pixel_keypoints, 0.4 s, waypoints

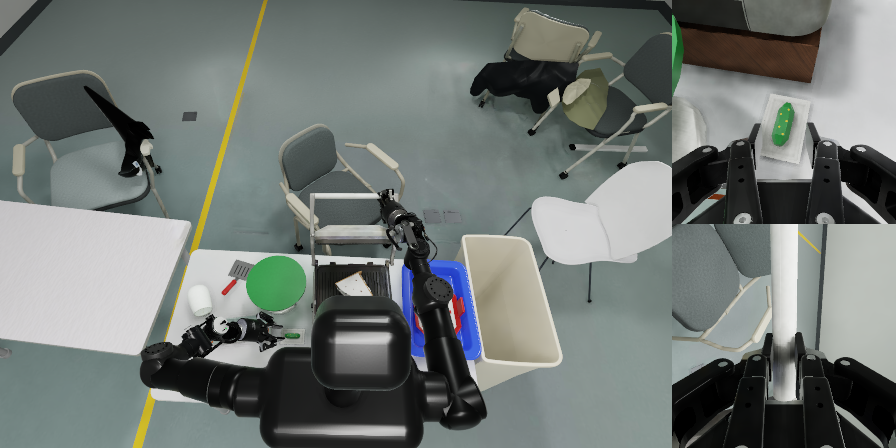R 163 -98 1341, -22 -48 85, 2 -87 -49, 20. L -203 396 1344, 67 27 69, 21 82 -53, 41. Camera 1423, 2 -55 -84

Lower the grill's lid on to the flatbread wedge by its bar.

R556484496544464492545457499 L418658500446677498444648502
